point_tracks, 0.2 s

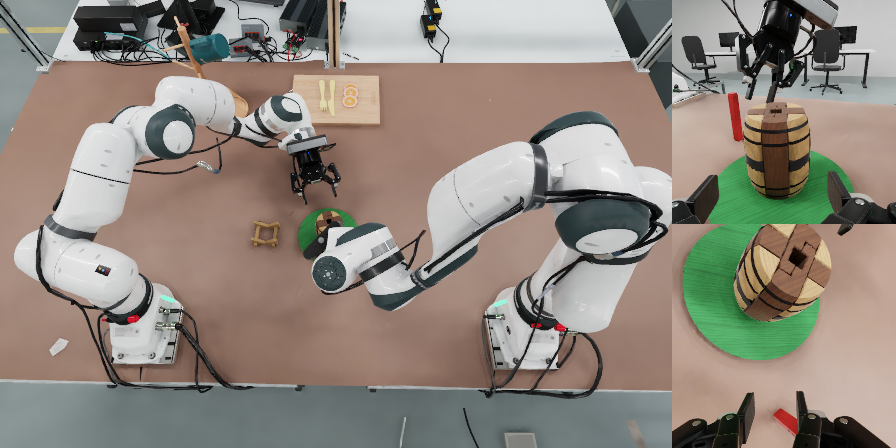R 50 94 1095, 18 0 98, 68 -72 -12, 39. L -45 -70 1192, 28 94 -20, -96 26 -12, 90. Camera 1123, -1 -44 -90
0: (347.7, 261.9, 0.977)
1: (346.7, 265.3, 1.099)
2: (361.4, 250.2, 1.092)
10: (310.7, 165.1, 1.216)
11: (303.9, 205.6, 1.186)
12: (338.6, 196.4, 1.199)

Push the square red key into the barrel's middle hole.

0: (344.1, 251.2, 0.970)
1: (347.7, 262.7, 1.087)
2: (360.0, 244.9, 1.085)
10: (310.5, 165.3, 1.216)
11: (303.9, 205.8, 1.185)
12: (338.6, 196.5, 1.199)
